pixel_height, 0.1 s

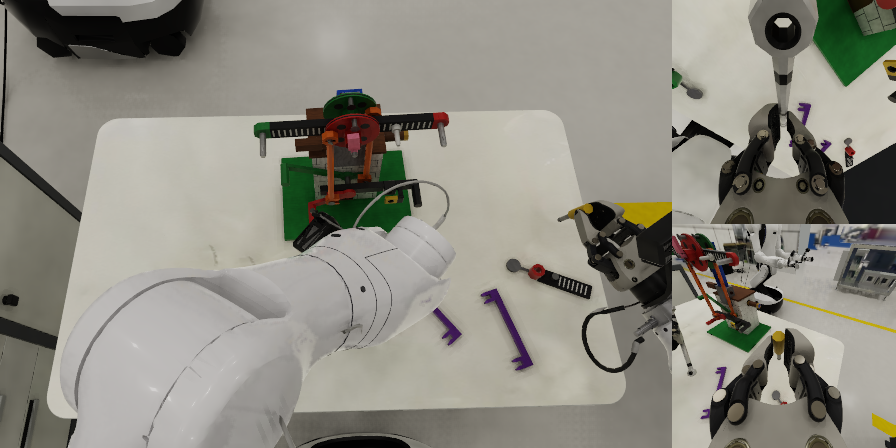R 351 637 288, -54 4 84, 84 0 54, 13. L 47 767 237, -12 95 27, 64 -14 76, 9. Camera 897, 0 92 39, 100 0 0

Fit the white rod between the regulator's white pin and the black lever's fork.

R585214261500500500487 L371262149516505512491
